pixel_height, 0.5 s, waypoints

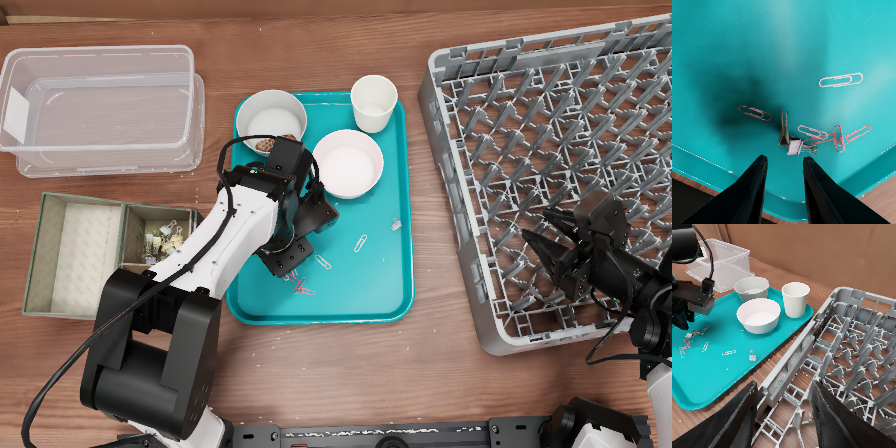R 260 702 219, -62 40 67, 74 2 67, 39. L -95 852 223, 0 100 -3, 63 -2 -77, 27. Camera 906, -1 95 30, 100 1 0

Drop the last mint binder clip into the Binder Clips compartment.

R540226204500500500501 L283258025501498501499
